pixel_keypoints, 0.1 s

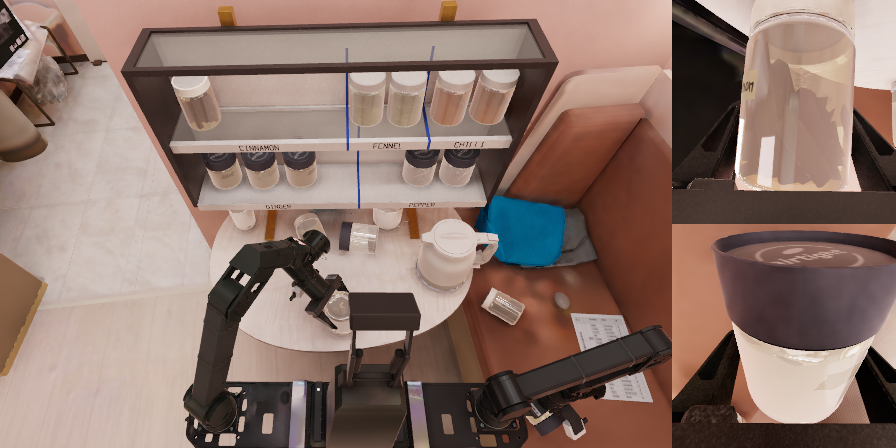R 567 513 1126, 3 57 82, -88 41 -25, 84. L 18 222 991, 62 69 36, 50 -71 49, 80. Camera 1320, -3 -56 -82

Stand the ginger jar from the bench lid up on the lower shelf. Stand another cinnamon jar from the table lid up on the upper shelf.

R717752487706757484690775492 L475577475513608466502637487
